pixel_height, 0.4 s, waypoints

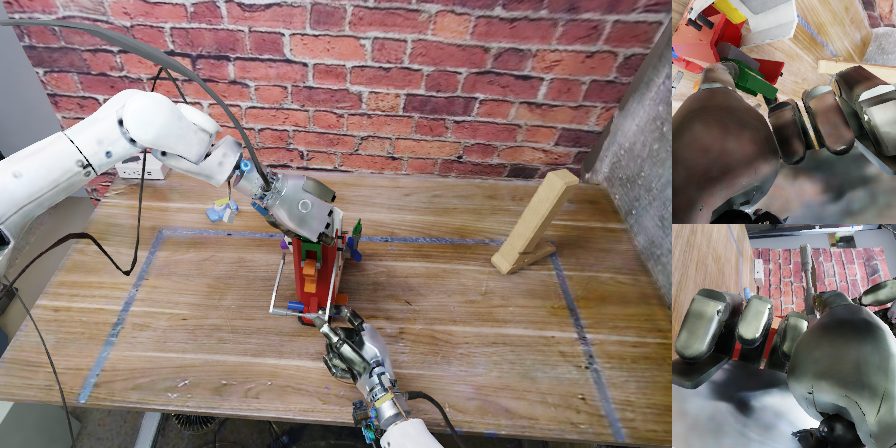R -29 666 397, -80 -38 46, -18 -58 -80, 10, tips 4 -151 241, 3 -168 242, 12 -136 156, 36 -137 150, 50 -146 133. L -46 603 528, 8 86 51, 99 1 -17, 34, tips -42 149 229, -41 195 227, -16 150 130, 6 152 125, 21 163 111. Camera 880, 0 74 68, 100 0 0

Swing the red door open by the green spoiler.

R320315214500500501490t500500500m500500500r500500500 L310241277500500500495t500499500i500500500m500500500r500500500
